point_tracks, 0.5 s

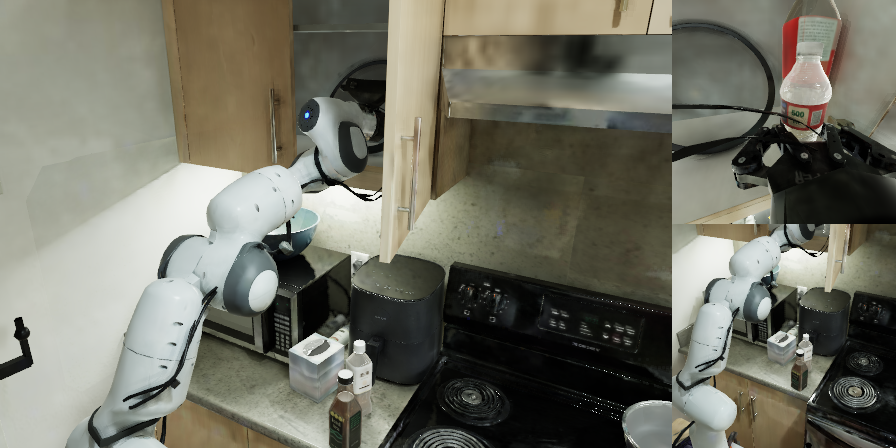R 179 -242 1293, 69 -6 72, 71 25 -66, 55. Camera 965, 0 -94 -35
0: (376.0, 125.7, 1.207)
1: (394.3, 127.8, 1.318)
2: (417.7, 131.4, 1.269)

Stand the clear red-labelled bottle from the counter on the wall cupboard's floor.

0: (379.0, 126.9, 1.223)
1: (401.7, 128.8, 1.323)
2: (414.5, 130.7, 1.296)
